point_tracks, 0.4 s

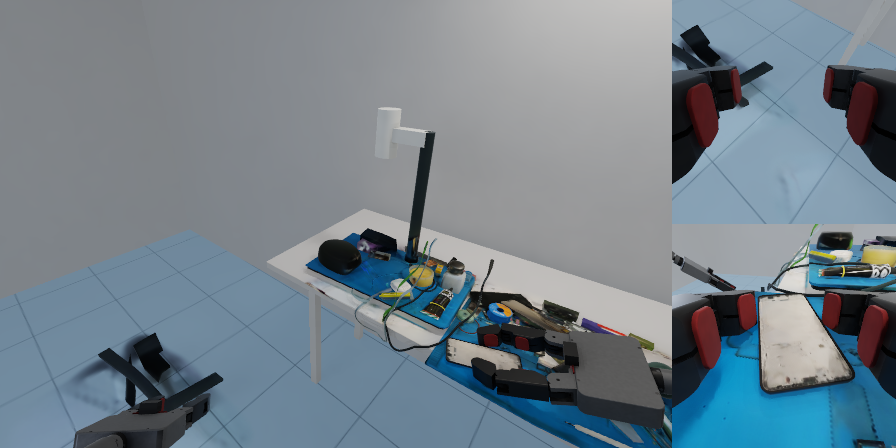R 329 296 733, -84 5 54, 48 -38 79, 65. L -431 501 894, -2 26 96, 100 2 1, 106. Base. Camera 612, 2 -90 -44
0: (541.8, 362.9, 0.668)
1: (477.1, 366.7, 0.699)
2: (481.8, 340.8, 0.766)
10: (159.8, 416.8, 0.779)
11: (204.5, 403.2, 0.895)
12: (159.1, 402.9, 0.893)
base: (0.000, 0.000, 0.000)

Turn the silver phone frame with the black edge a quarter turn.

0: (543.4, 358.6, 0.662)
1: (478.4, 361.0, 0.697)
2: (482.3, 338.7, 0.755)
10: (159.8, 416.8, 0.779)
11: (204.5, 403.2, 0.895)
12: (159.1, 402.9, 0.894)
base: (0.000, 0.000, 0.001)
